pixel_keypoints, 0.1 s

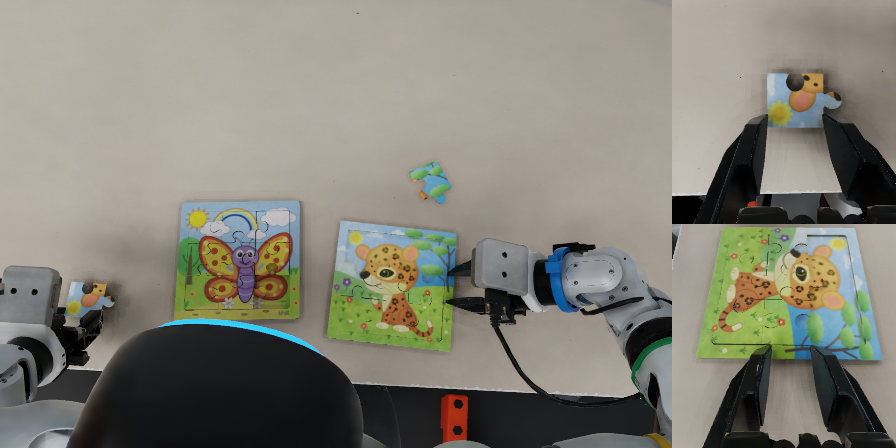R 141 75 668, -74 13 66, 11 -94 31, 29. L -293 103 647, 3 -27 96, 100 5 -2, 41. Camera 672, 0 -31 -95

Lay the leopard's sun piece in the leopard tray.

R720592506619639504621572509 L184712499268632499219629499
